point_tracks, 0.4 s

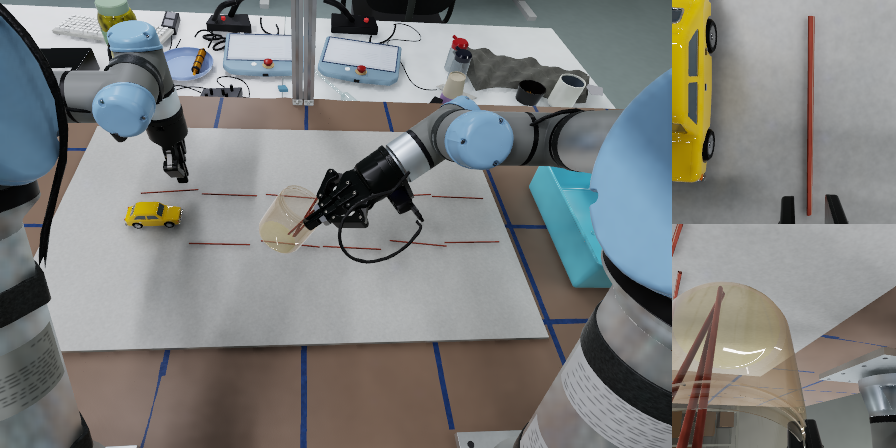R -41 -3 687, -82 57 12, 43 73 -54, 4. L -339 -108 878, -7 61 79, -15 -79 60, 18. Camera 711, 7 -61 -79
0: (369.4, 181.9, 0.673)
1: (309.2, 217.1, 0.694)
2: (314.8, 227.3, 0.681)
10: (167.9, 131.6, 0.783)
11: (183.0, 168.9, 0.889)
12: (181.7, 181.2, 0.866)

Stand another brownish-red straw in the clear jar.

0: (369.5, 182.0, 0.673)
1: (309.7, 218.0, 0.693)
2: (314.3, 226.4, 0.682)
10: (178.4, 146.6, 0.819)
11: (191.7, 180.6, 0.925)
12: (190.6, 192.8, 0.902)
